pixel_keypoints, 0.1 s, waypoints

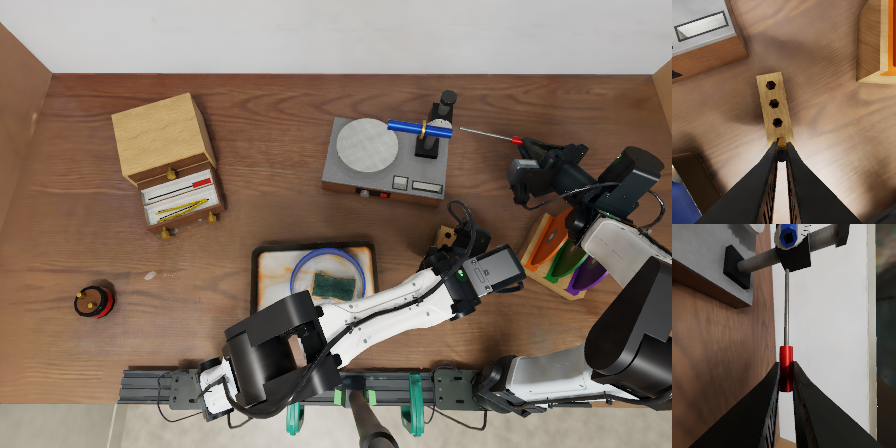R 370 -152 705, -40 -72 57, 5 -64 -77, 14. L 217 82 713, 24 -9 97, 87 47 -17, 9. Camera 786, 0 -34 -94

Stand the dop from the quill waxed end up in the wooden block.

R736445502686389493691376508 L612587508613569508604561505
